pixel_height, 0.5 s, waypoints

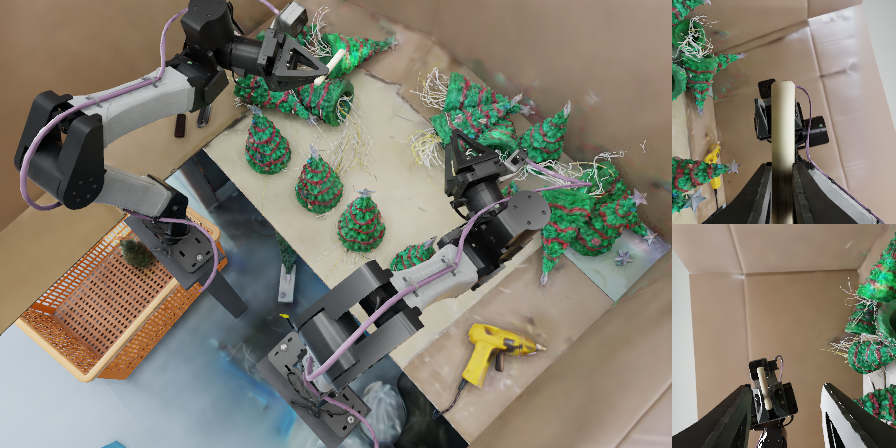R 190 697 406, -34 1 94, -2 100 -2, 36. L -25 662 518, 96 -1 -26, -6 -97 -21, 10. Camera 989, 0 93 36, 100 0 0

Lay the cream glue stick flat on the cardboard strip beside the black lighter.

R472148299501510499501 L256051307553425506490
